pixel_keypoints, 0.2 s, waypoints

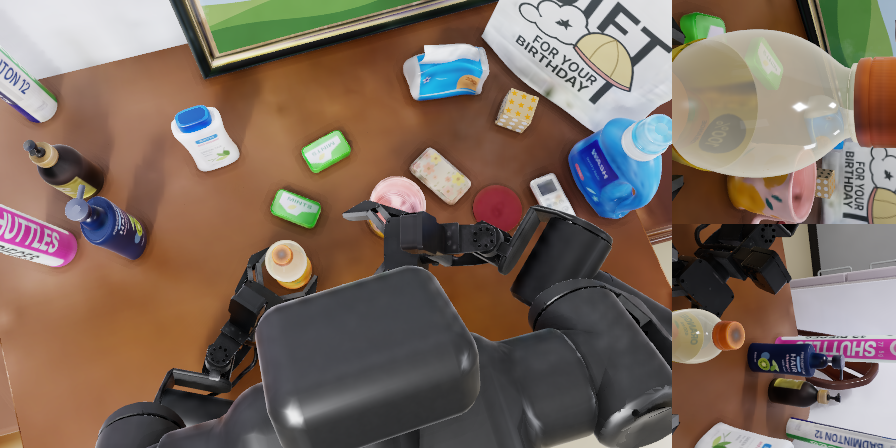R 9 41 838, -91 7 41, 2 -98 20, 95. L -74 70 996, 51 -69 52, 84 53 -11, 84. Camera 1060, 0 -21 -98

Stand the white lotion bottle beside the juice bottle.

R586535500505603500507482501 L409658491476603492424551492
